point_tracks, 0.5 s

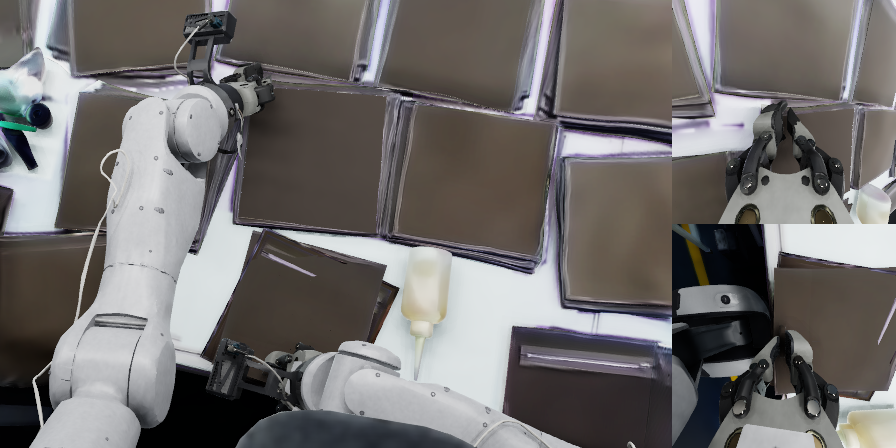R -78 203 1240, -43 7 90, 28 -94 21, 8. L -102 -203 1332, 40 -37 84, 90 -1 -43, 0. Camera 1284, 0 -21 -98
0: (314.9, 383.1, 1.132)
1: (275.0, 385.9, 1.237)
2: (281.1, 365.4, 1.243)
10: (223.8, 105.2, 1.232)
11: (271.5, 82.5, 1.328)
12: (259.4, 83.6, 1.337)

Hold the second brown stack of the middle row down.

0: (313.6, 388.6, 1.133)
1: (274.5, 387.4, 1.239)
2: (278.9, 372.9, 1.243)
10: (223.7, 105.1, 1.232)
11: (271.5, 82.5, 1.328)
12: (259.4, 83.6, 1.337)
